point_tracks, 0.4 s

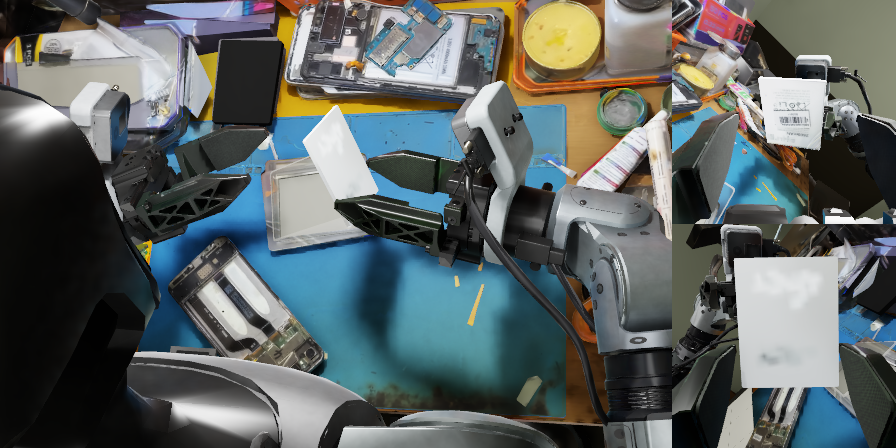R 22 -26 660, -92 -22 32, 39 -49 78, 56. L -64 -46 662, 90 -31 -31, -12 51 -85, 68. Camera 729, -26 -29 -92
0: (533.7, 225.2, 0.622)
1: (346.4, 212.8, 0.631)
2: (385.1, 164.0, 0.690)
10: (107.6, 212.5, 0.700)
11: (232.5, 189.8, 0.625)
12: (257.7, 133.1, 0.700)

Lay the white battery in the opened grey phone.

0: (507.6, 248.6, 0.631)
1: (331.3, 202.3, 0.618)
2: (356.5, 169.0, 0.674)
10: (132.7, 214.8, 0.694)
11: (243.2, 173.9, 0.608)
12: (281.2, 130.7, 0.686)
